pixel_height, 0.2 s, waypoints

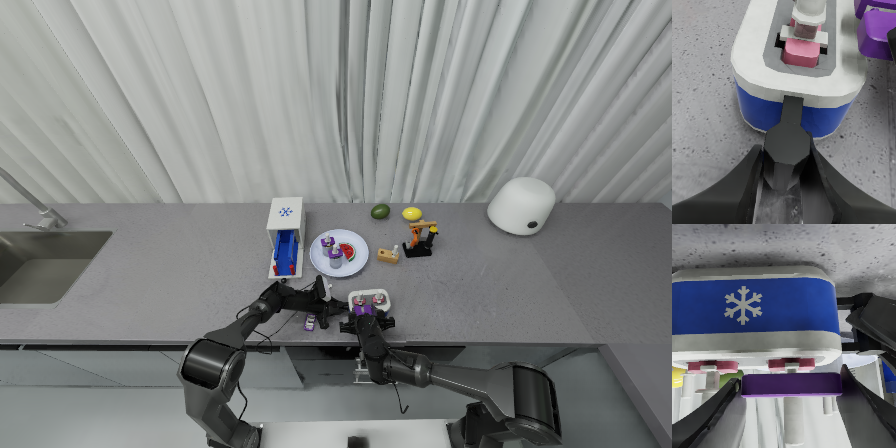R 63 730 337, -8 59 80, -100 -1 -9, 49. L -9 789 376, 77 62 16, 20 0 -98, 21. Camera 822, -2 73 68, 100 2 0

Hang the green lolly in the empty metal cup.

R361310084501502499458 L338308033501501500479
